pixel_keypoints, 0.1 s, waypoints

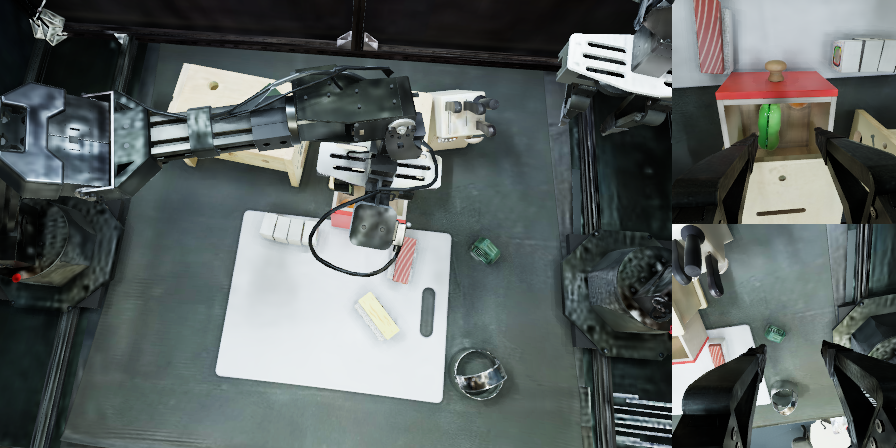R 306 -124 528, 0 26 97, 97 23 -6, 41. L 50 -47 623, -6 33 94, -99 -14 -2, 44. Camera 728, 0 -25 -97

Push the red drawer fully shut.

R817260499721341501775358500 L535482484510495499546503496
